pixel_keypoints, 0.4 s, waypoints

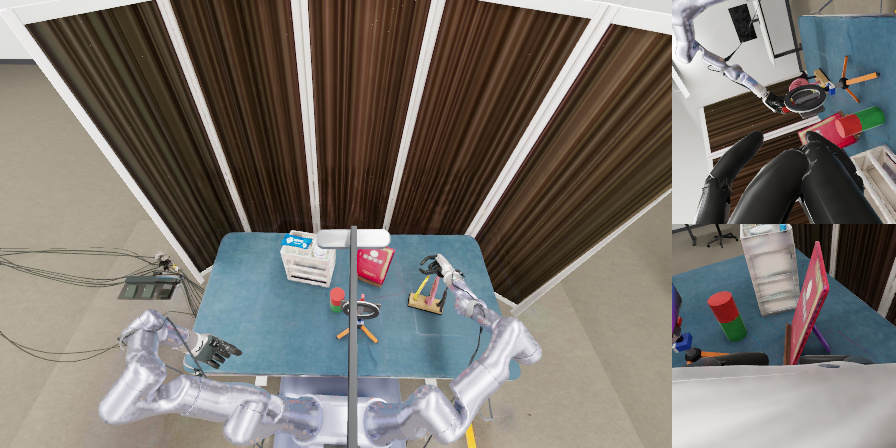R 349 176 1172, -87 4 50, 36 -64 68, 24, tips -13 98 111, -31 114 141, -31 74 86, -43 74 67, -58 71 57. L -307 411 908, 98 2 21, -21 39 90, 33, tips 20 95 119, 44 119 142, 34 77 77, 47 83 63, 62 81 51. Camera 1289, 0 -62 -79

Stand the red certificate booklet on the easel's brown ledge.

R620570484588575483590559490t500500499i500500500 L364697500405692505403693495t500500500i500499500
